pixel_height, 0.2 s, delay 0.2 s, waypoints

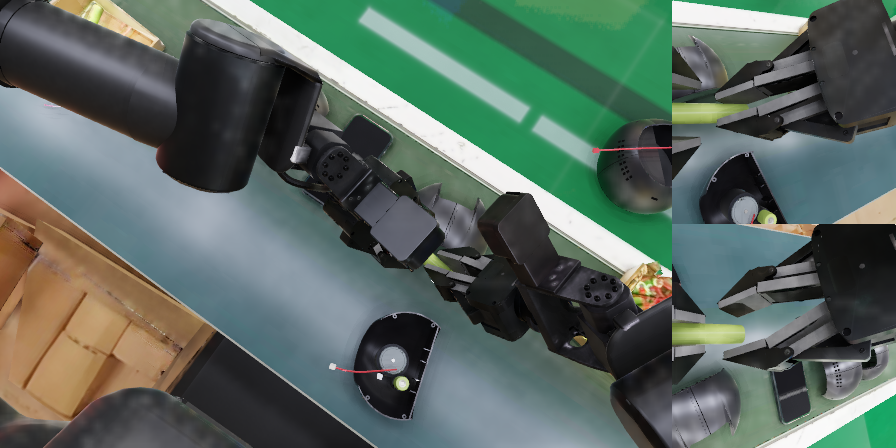R 124 666 107, -54 76 36, 68 14 72, 17. L 86 663 137, 53 81 -27, -67 21 -71, 37. Camera 833, 0 97 23, 100 0 0

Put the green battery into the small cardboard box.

R445269167501500500483 L414244170499500499463
